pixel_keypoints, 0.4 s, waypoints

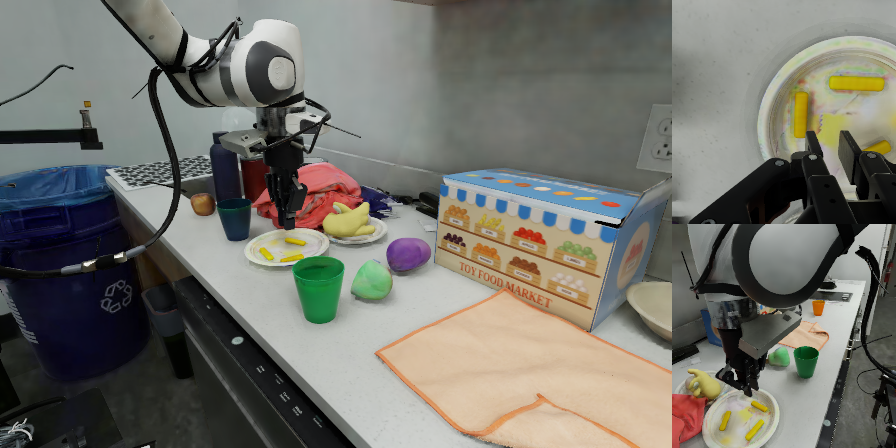R -98 -6 737, 0 93 36, -55 -30 78, 21. Camera 351, -2 -93 -37

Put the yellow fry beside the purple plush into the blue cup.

R454416490461510495453502489
